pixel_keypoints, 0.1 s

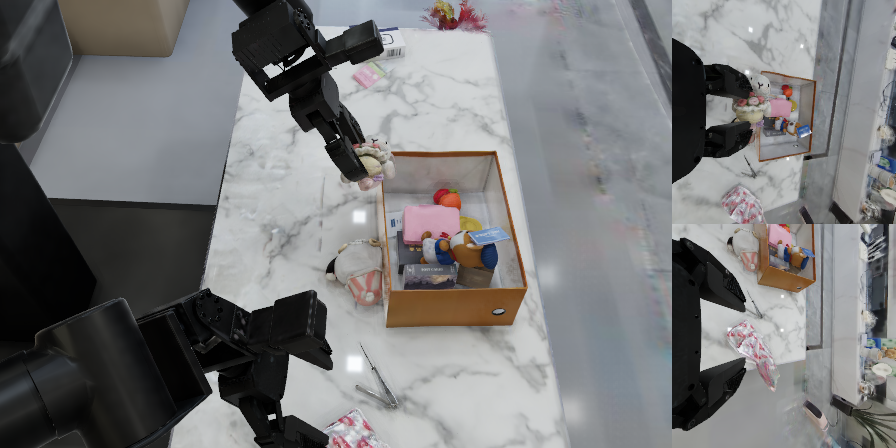R -3 219 740, 62 50 61, -5 80 -60, 82. L 38 -99 946, 50 57 65, 3 74 -67, 40. Camera 911, 0 -60 -80

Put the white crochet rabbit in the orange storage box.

R430717500499708502495835498 L506360467554454464551422459
